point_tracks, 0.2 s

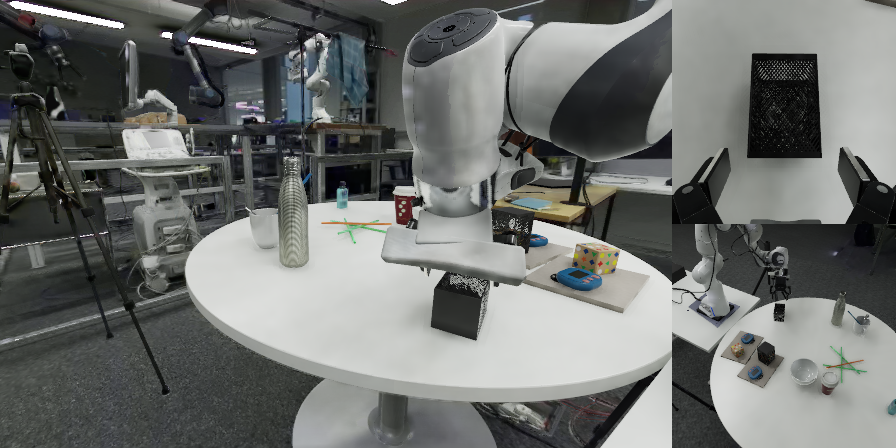R 185 82 489, 28 70 66, 85 14 -50, 87. Camera 300, 1 -97 -26
0: (456.0, 222.5, 0.409)
1: (423.6, 270.7, 0.516)
2: (498.1, 286.6, 0.462)

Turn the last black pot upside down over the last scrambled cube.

0: (455.6, 228.3, 0.415)
1: (423.5, 274.8, 0.522)
2: (497.3, 291.1, 0.467)
